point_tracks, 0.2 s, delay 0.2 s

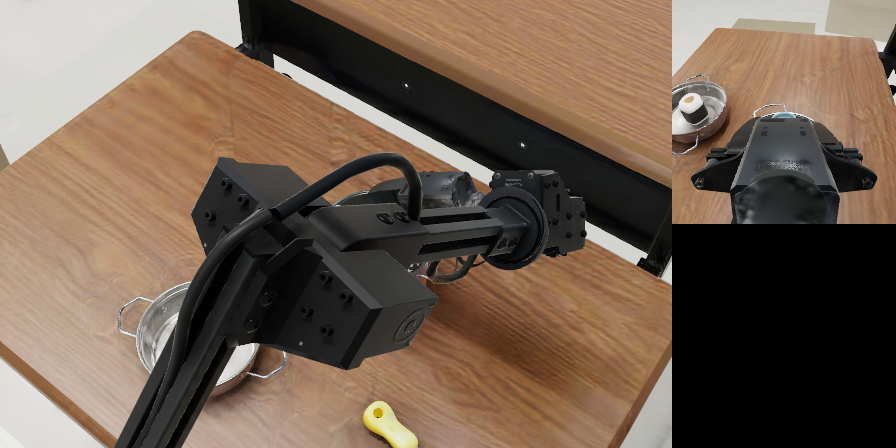R 30 -5 665, -77 -2 64, 47 -69 54, 37. Camera 610, 0 -61 -79
0: (506.6, 220.8, 0.588)
1: (356.3, 242.6, 0.649)
2: (388.1, 193.9, 0.680)

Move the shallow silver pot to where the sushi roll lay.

0: (507.9, 204.1, 0.564)
1: (348.8, 238.2, 0.623)
2: (390.0, 174.7, 0.661)
